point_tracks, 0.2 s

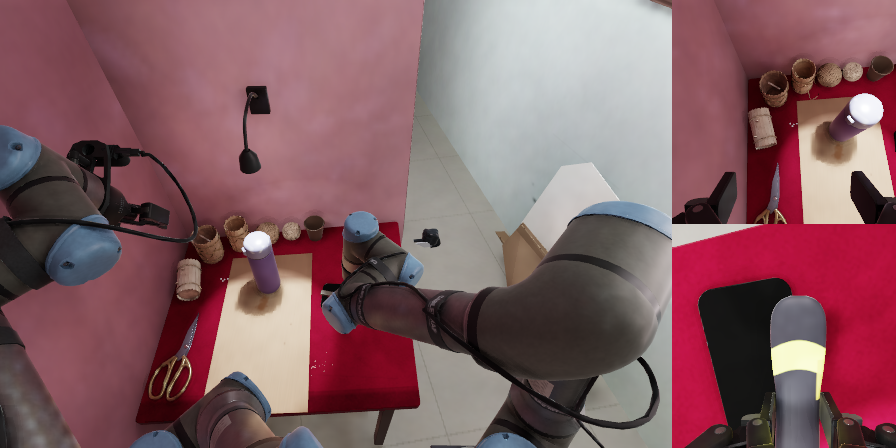R 55 207 994, 2 67 74, -25 72 -65, 37. L -377 1 692, 1 23 97, 100 0 -1, 88. Camera 937, -3 -67 -74
0: (356.7, 273.8, 0.905)
1: (357.9, 289.5, 1.012)
2: (353.6, 307.0, 0.975)
10: (102.6, 207.6, 0.575)
11: (170.0, 224.3, 0.692)
12: (115.1, 224.5, 0.693)

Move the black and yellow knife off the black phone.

0: (354.8, 295.1, 0.868)
1: (354.4, 315.0, 0.963)
2: (353.6, 321.7, 0.950)
